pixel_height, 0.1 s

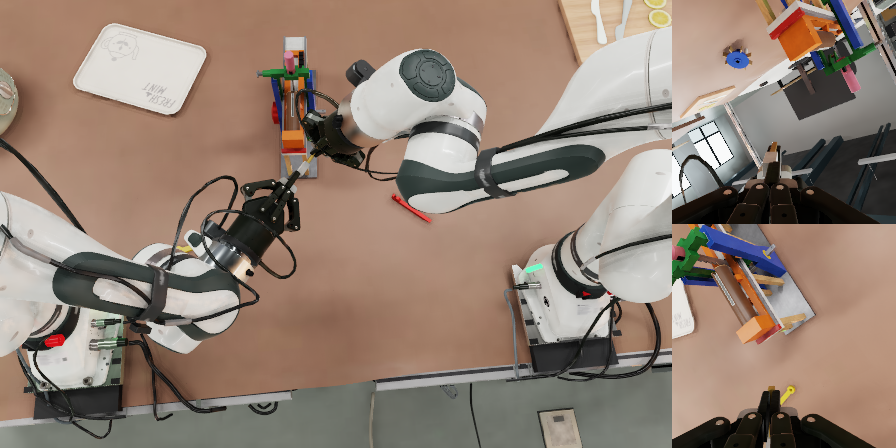R -41 810 431, -42 89 19, 74 46 -49, 5. L -85 812 376, 52 8 85, -73 -47 49, 0. Camera 1088, -1 94 33, 100 1 0

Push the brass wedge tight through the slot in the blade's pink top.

R314153280500498501495 L291184276500500500500
